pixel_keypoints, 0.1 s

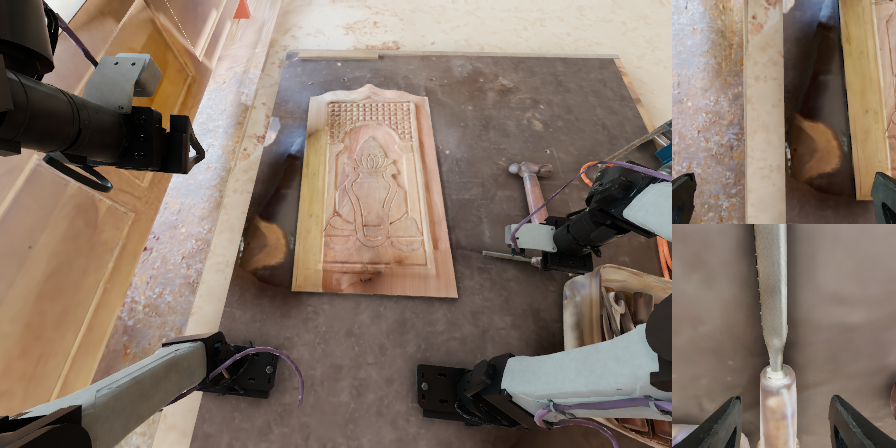R 445 71 569, 18 42 89, 24 -90 37, 45. L -240 -103 376, 7 -8 99, 99 8 -7, 90. Camera 601, -4 -40 -91

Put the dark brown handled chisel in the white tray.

R737524531704578523702533527 L243356500
